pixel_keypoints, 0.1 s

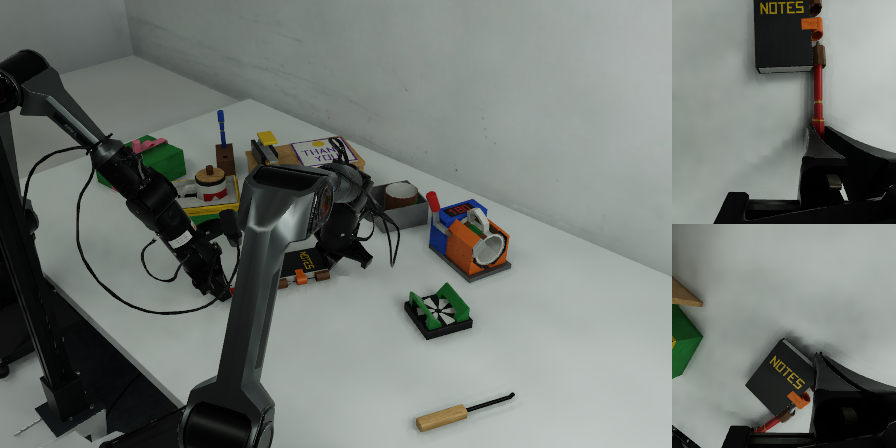R -9 70 1217, -13 61 78, 79 54 -29, 0. L -195 115 1156, 40 71 58, 25 52 -81, 14. Camera 738, -1 -84 -54

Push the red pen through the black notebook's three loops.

R503498501489554500497563500 L362523503399600508397589498
